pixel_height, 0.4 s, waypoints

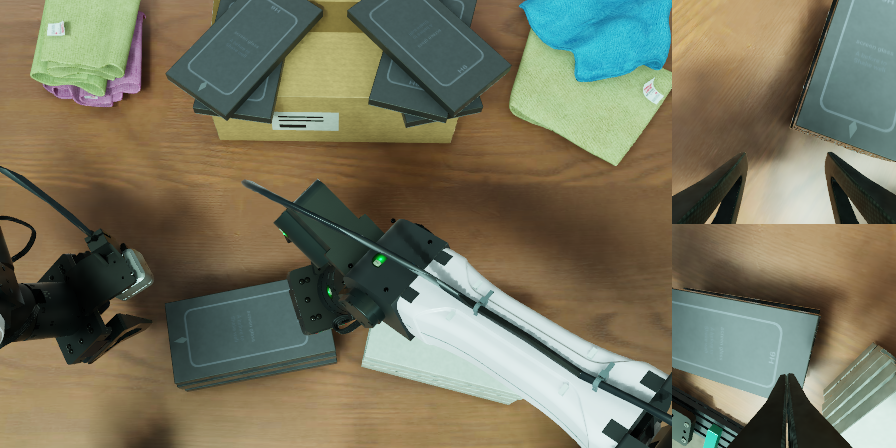R -20 782 199, -30 94 13, 90 24 35, 0. L -240 804 197, 51 82 26, 51 -5 -86, 56. Camera 904, 0 94 35, 100 0 0

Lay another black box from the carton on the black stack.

R319299131500522502500 L131222116489428450492
